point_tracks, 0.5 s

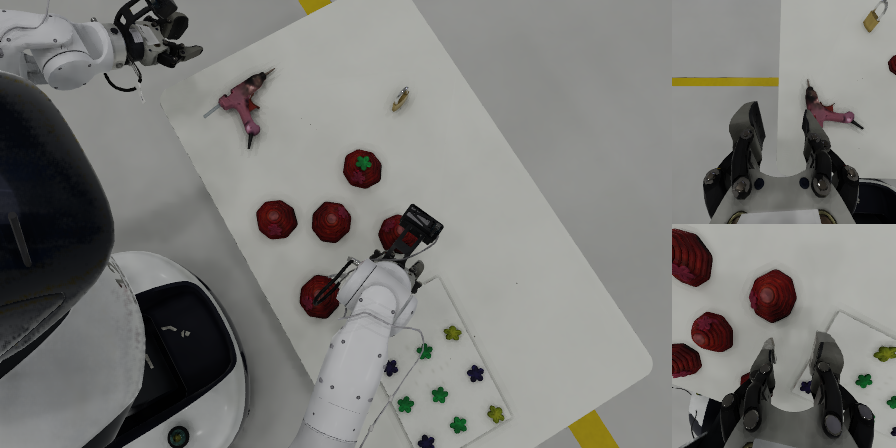R 121 75 1037, 25 -15 96, 80 59 -12, 45. L -274 -350 1044, 69 -31 65, 53 83 -17, 55. Camera 1107, 0 -20 -98
0: (390.7, 279.4, 0.922)
1: (386.6, 253.4, 1.041)
2: (414.8, 274.3, 1.033)
10: (131.6, 45.1, 0.966)
11: (200.6, 53.8, 1.038)
12: (181.2, 23.2, 1.050)

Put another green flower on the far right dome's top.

0: (401.1, 320.1, 0.923)
1: (398.5, 289.4, 1.041)
2: (425.4, 313.3, 1.032)
10: (131.6, 45.2, 0.966)
11: (200.7, 54.1, 1.038)
12: (181.0, 23.2, 1.050)
